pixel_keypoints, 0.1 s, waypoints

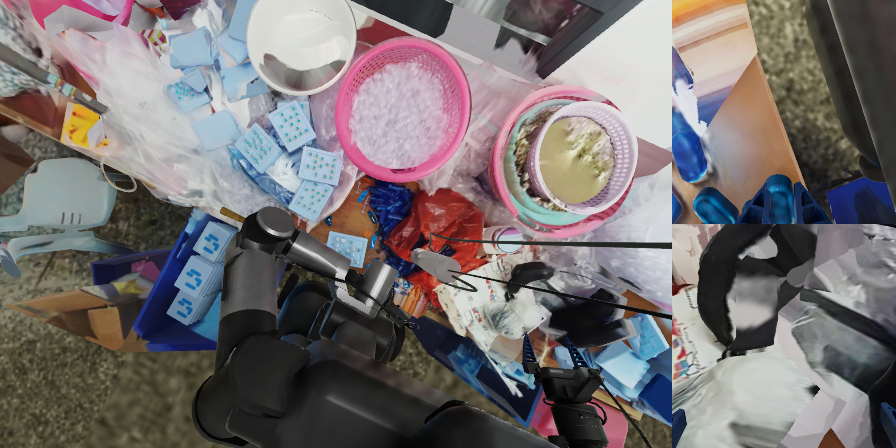R 561 311 822, 8 -76 65, 100 8 -2, 101. L 124 209 953, 18 24 95, -70 72 -5, 11. Camera 993, 0 -6 -100

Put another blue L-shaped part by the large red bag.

L536599509537604508541597508
